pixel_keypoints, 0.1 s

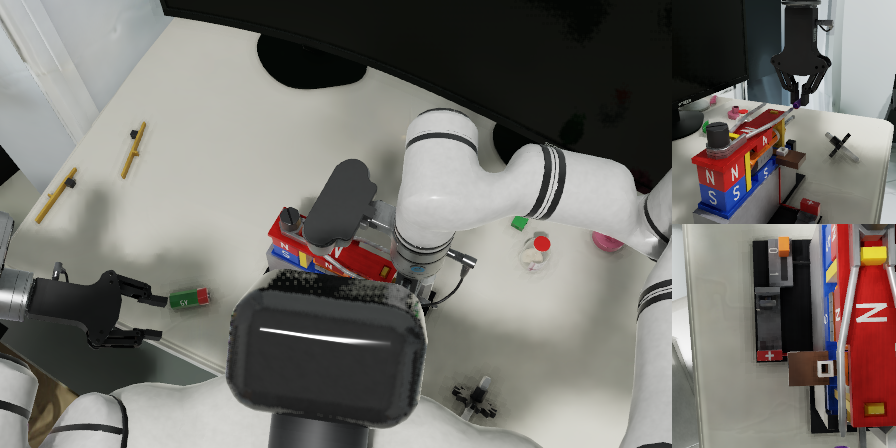R 84 90 853, 0 42 91, 46 -81 38, 10. L -217 110 843, 92 21 33, -5 90 -43, 35. Camera 981, 0 -42 -91

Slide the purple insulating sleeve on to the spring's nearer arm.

R574550502562617504570596500 L212613500314675499322603501
